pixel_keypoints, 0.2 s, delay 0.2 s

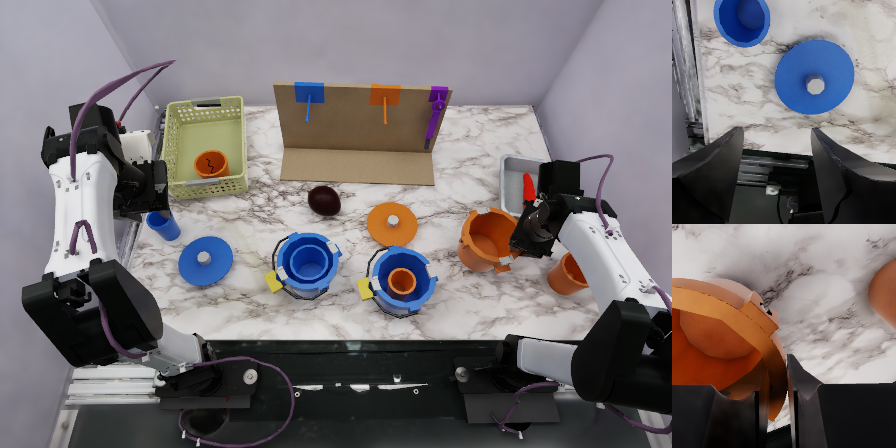R 398 50 829, 20 15 97, 87 42 -25, 13. L -368 -23 761, -7 18 98, 99 -13 9, 55. Camera 852, 0 -49 -87

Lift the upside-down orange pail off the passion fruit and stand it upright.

R696533508675541504684548508 L289460501339479500298486500
